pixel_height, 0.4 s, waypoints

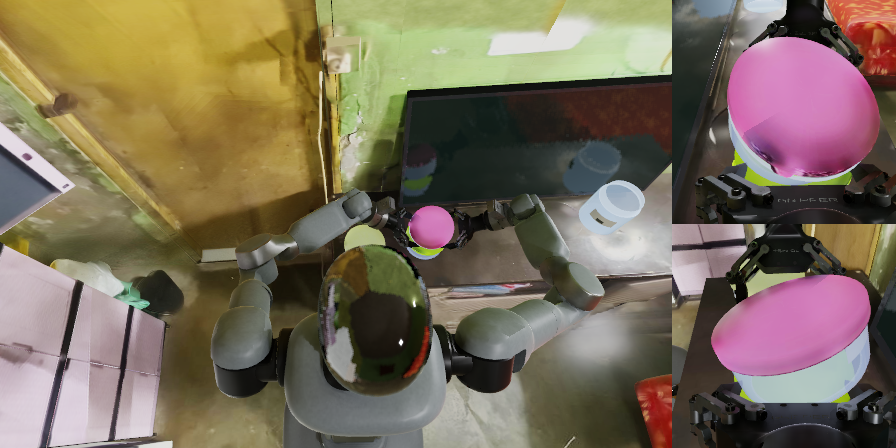R 338 1253 609, -76 64 6, 7 -1 100, 102. L 267 1252 613, 76 65 1, 2 0 -100, 102. Camera 1343, -1 89 46, 100 2 0

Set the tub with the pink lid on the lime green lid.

R439235083500500500500 L417233086500500500500
